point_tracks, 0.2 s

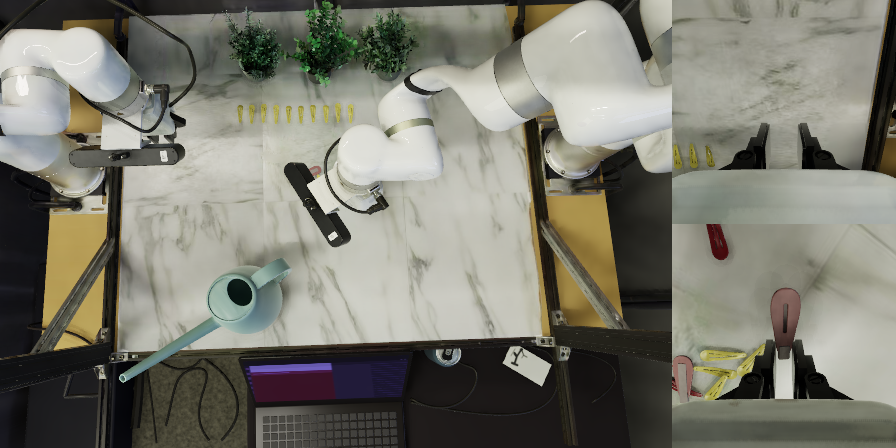R 39 -59 946, 0 17 98, 55 82 -14, 12. L -338 -174 885, 0 17 99, -100 3 -1, 23. Camera 967, 0 -17 -98
0: (357.7, 180.4, 0.828)
1: (350.5, 189.6, 0.948)
2: (359.1, 202.2, 0.943)
10: (136.4, 108.8, 0.766)
11: (151.7, 135.1, 0.884)
12: (173.9, 134.5, 0.885)

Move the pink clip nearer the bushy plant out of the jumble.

0: (370.7, 179.1, 0.843)
1: (363.7, 190.6, 0.963)
2: (369.0, 198.3, 0.960)
10: (136.4, 108.8, 0.766)
11: (151.6, 135.2, 0.884)
12: (174.0, 134.5, 0.885)
